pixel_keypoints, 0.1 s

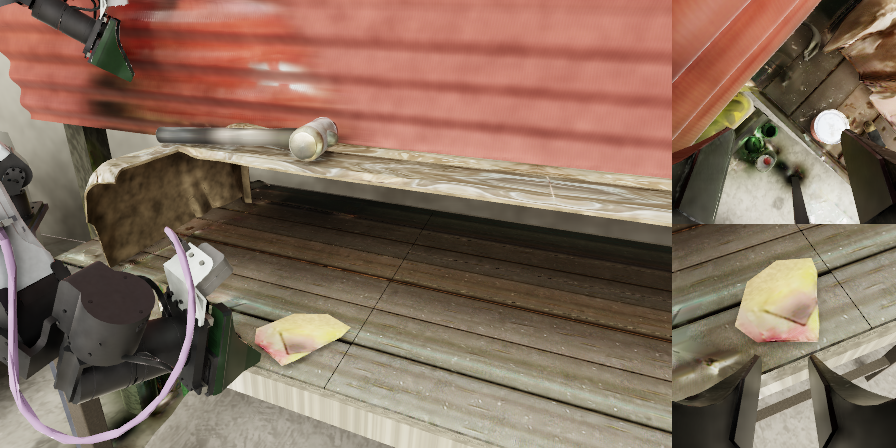R -116 150 556, 67 -9 73, 71 35 -61, 38. L -460 -338 997, 79 37 49, 35 39 -85, 87. Camera 408, 0 -91 -41

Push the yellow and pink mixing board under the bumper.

R317729502398660500424690505
